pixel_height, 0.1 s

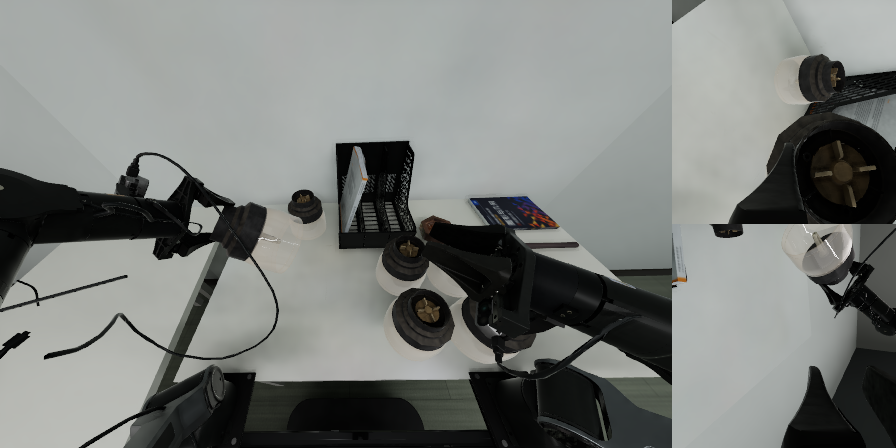R 119 191 143, -84 0 54, -54 -14 -83, 36. L -242 256 259, 30 70 65, 53 -69 50, 74. Camera 539, -2 73 68, 100 3 0

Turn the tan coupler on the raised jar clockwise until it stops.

R437243348500500500501 L251213320507517468484
